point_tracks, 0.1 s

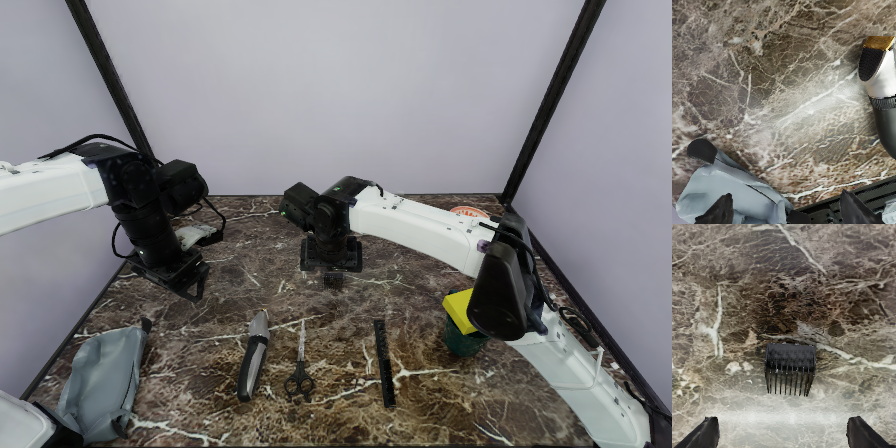R -10 93 660, -2 47 88, 100 3 1, 75. L -277 118 530, 0 77 64, 89 28 -34, 63. Camera 581, -1 -76 -65
0: (331.8, 243.9, 0.554)
1: (310.1, 265.2, 0.659)
2: (352.6, 266.3, 0.660)
10: (156.0, 240.7, 0.453)
11: (199.2, 298.2, 0.515)
12: (166.1, 281.4, 0.544)

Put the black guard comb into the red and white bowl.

0: (331.3, 248.2, 0.577)
1: (311.9, 267.9, 0.684)
2: (353.1, 270.3, 0.681)
10: (155.9, 240.7, 0.453)
11: (199.4, 298.3, 0.515)
12: (165.8, 281.3, 0.544)
